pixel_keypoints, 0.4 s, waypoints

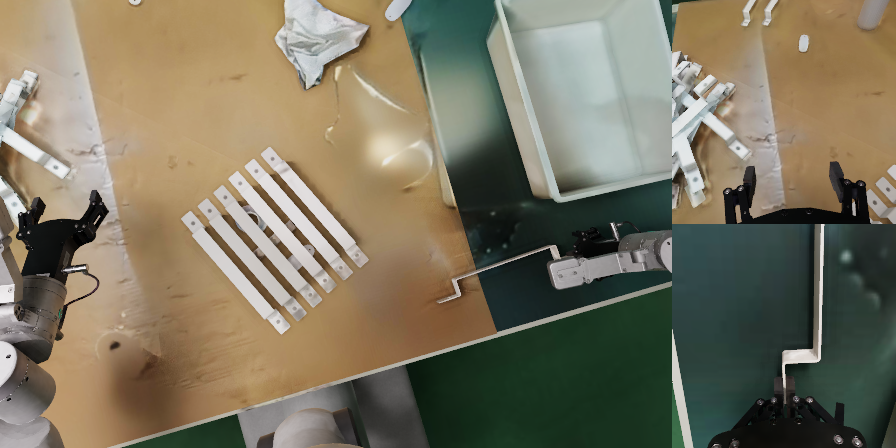R 435 57 870, -18 10 98, -31 -95 4, 2. L -371 -26 659, -14 -76 64, 99 -14 5, 71. Camera 874, 4 -6 -100

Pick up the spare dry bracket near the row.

R792543492741554493738541493
